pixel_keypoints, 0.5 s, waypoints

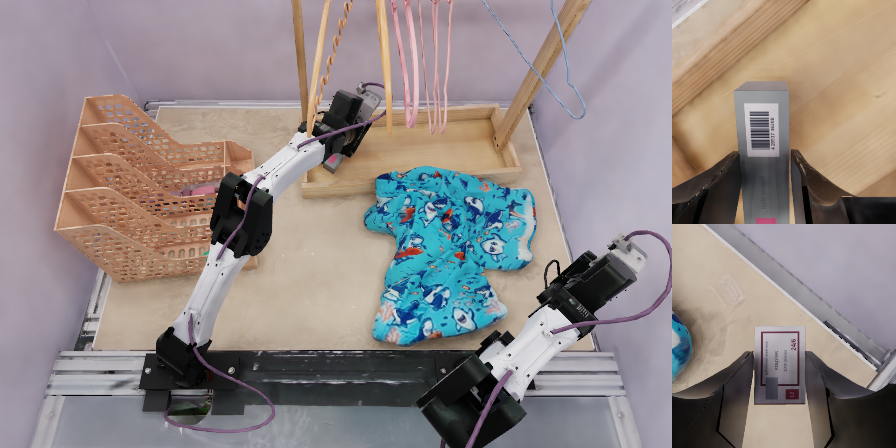R 504 129 887, 62 -18 76, 64 67 -37, 36. L 25 -218 1107, 26 -31 92, 84 54 -5, 34. Camera 953, 0 -48 -88

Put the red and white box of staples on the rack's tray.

R735611481744572471753583486 L497395527520400524497378528
